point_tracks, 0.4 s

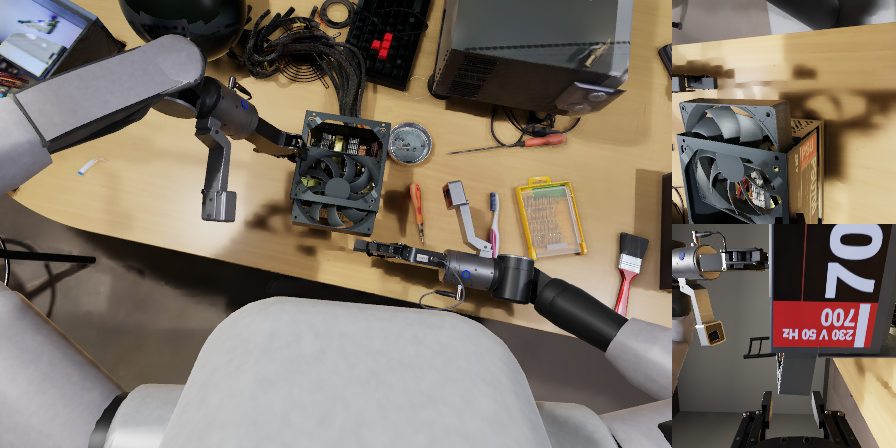R 45 38 740, -98 -19 4, 0 18 98, 37. L -66 -117 749, 49 21 85, -86 -5 51, 12. Camera 834, 0 -19 -98
0: (432.8, 260.1, 0.735)
1: (363.7, 244.5, 0.711)
2: (361.8, 248.7, 0.768)
10: (252.1, 128.4, 0.648)
11: (289.9, 156.4, 0.758)
12: (305.0, 155.9, 0.741)

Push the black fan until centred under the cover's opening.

0: (431.0, 260.6, 0.727)
1: (361.1, 245.0, 0.703)
2: (359.3, 249.4, 0.760)
10: (252.1, 128.3, 0.648)
11: (292.7, 156.3, 0.754)
12: (302.2, 156.0, 0.744)
